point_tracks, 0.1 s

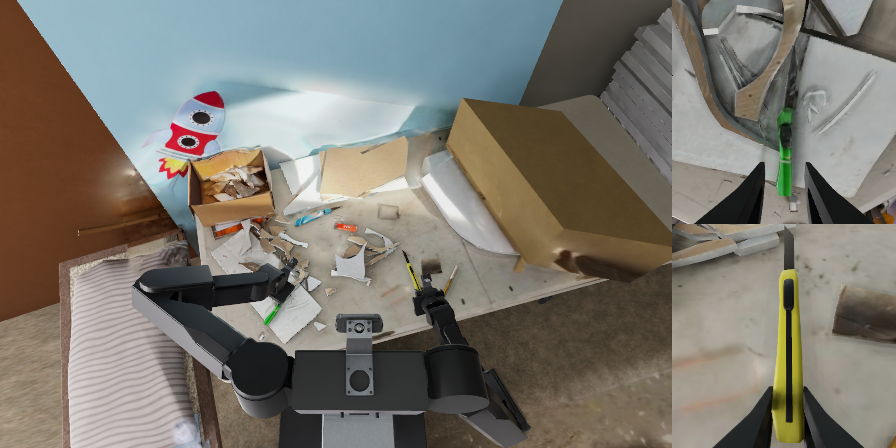R 282 229 1364, -18 -28 94, 96 -24 12, 19. L -186 232 1318, 1 47 88, 84 47 -26, 27. Camera 1355, -2 -48 -88
0: (433.8, 308.1, 1.251)
1: (413.8, 292.8, 1.362)
2: (424.5, 289.9, 1.366)
10: (273.8, 282.3, 1.212)
11: (285.1, 298.6, 1.312)
12: (273.6, 291.2, 1.324)

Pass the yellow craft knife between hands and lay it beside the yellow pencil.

0: (434.9, 310.3, 1.260)
1: (417.2, 295.1, 1.373)
2: (424.1, 293.1, 1.376)
10: (275.0, 284.6, 1.220)
11: (285.9, 300.8, 1.320)
12: (274.6, 293.4, 1.332)
